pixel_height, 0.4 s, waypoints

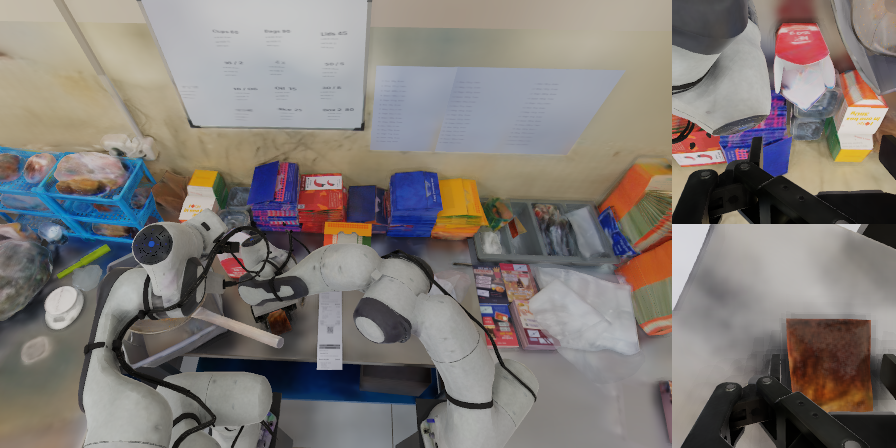R -199 1218 441, 15 91 -38, -93 0 -37, 76. L -321 833 505, -1 86 51, -100 -3 3, 88. Camera 1230, 0 82 57, 100 1 0

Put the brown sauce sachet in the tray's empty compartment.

R279323013500500500458
